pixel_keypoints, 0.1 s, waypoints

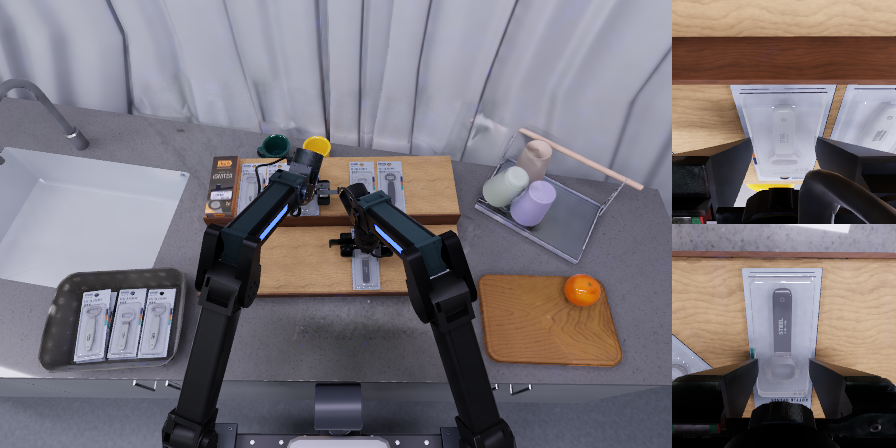R 71 76 1060, 1 42 91, -100 2 0, 49. L -77 -74 1095, 1 -3 100, -100 1 1, 51. Camera 1035, -1 -47 -88

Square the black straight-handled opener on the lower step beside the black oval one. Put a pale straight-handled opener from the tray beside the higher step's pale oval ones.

R531517500534545500524546500 L466454501464457500476457501
